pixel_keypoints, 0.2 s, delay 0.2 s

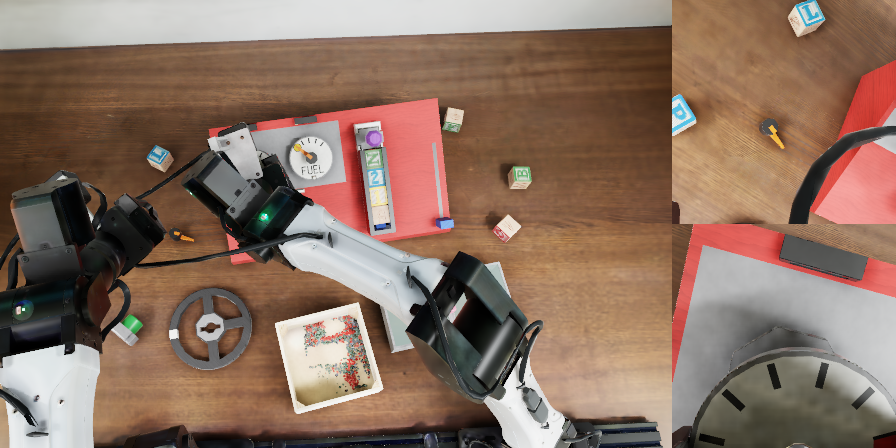R -126 -76 852, -16 -41 90, 92 -39 -2, 67. L -273 9 710, -12 -27 95, 77 -63 -9, 85. Camera 895, 1 -36 -93

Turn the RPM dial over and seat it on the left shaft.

R419465492402428491430411493 L260558500320470500257550500
